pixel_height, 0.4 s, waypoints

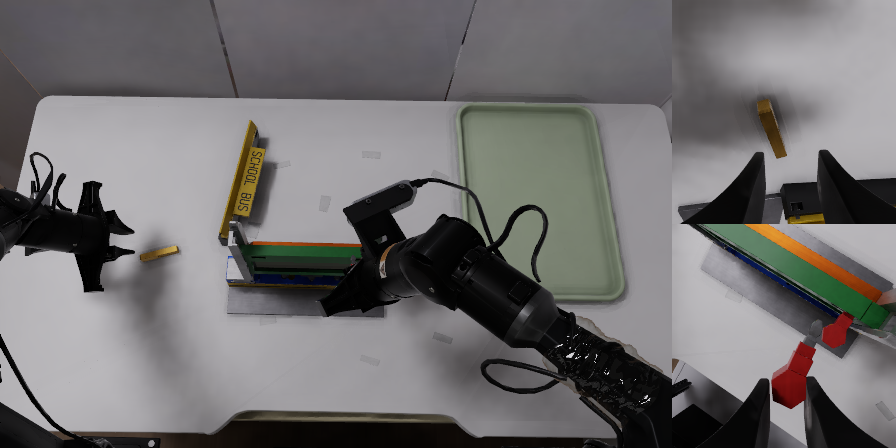R 37 704 202, -30 94 17, 84 18 51, 17. L -326 859 310, 36 91 20, -9 -18 98, 27. Camera 929, 1 93 37, 100 -1 0

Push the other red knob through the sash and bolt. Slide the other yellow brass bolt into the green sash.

R360280227501500501483 L123249062484484481499
